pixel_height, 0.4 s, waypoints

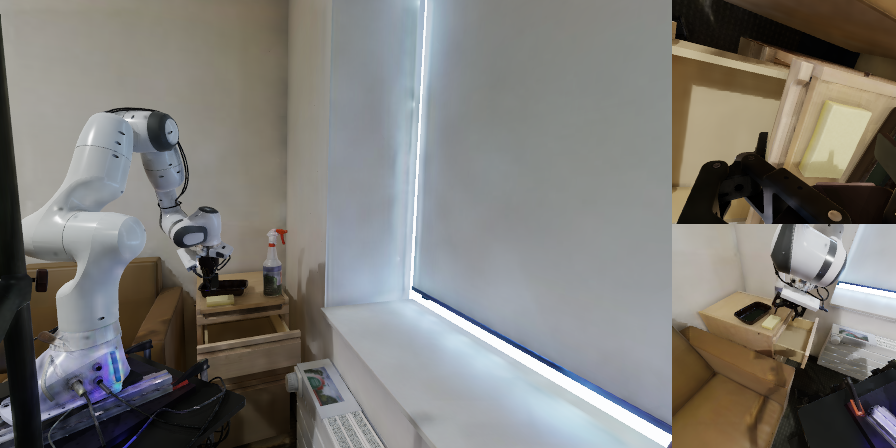R -503 433 1304, -13 95 29, -58 -31 75, 89. Camera 531, 0 12 99, 100 -2 0

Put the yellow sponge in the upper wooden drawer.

R212289063470537476499
